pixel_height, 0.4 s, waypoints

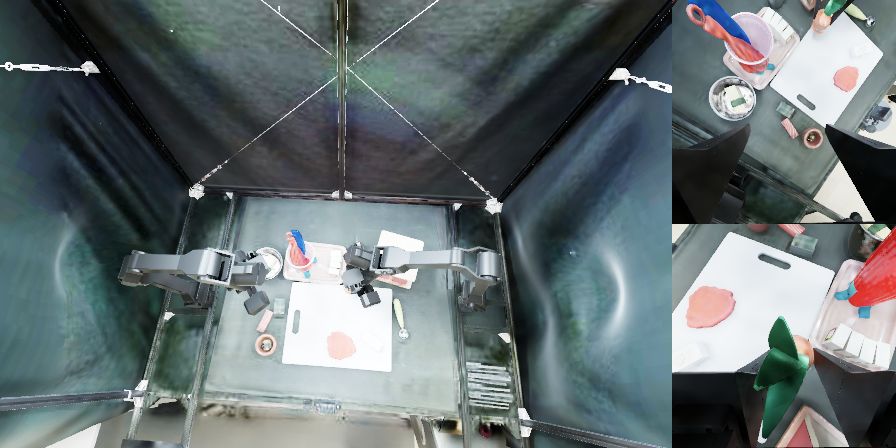R 32 1156 279, -47 87 -17, -35 0 94, 38. L -246 1011 246, 28 96 5, 52 -11 -85, 86. Camera 1245, -2 92 40, 100 2 0

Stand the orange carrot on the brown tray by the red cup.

R332258094499548511462 L258286234
